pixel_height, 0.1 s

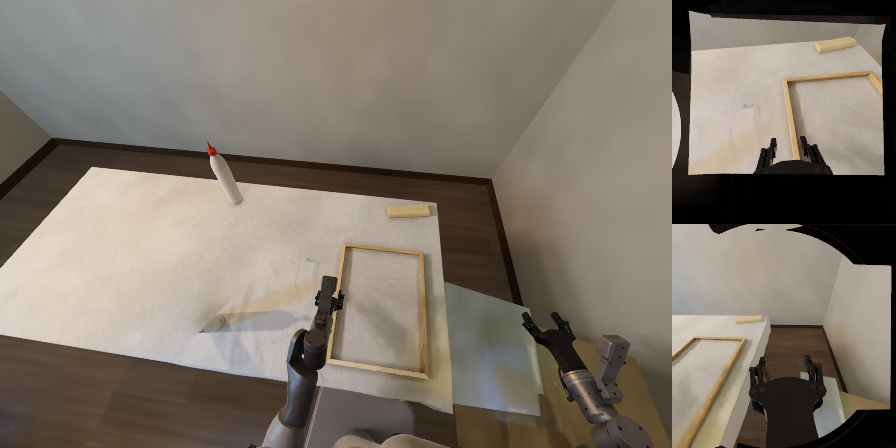R 540 726 180, -1 26 97, 100 4 0, 72. L -19 870 297, 16 61 78, 98 -1 -19, 45. Camera 942, -1 84 55, 100 1 0

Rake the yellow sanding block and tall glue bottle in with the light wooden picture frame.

L333295068498498501499
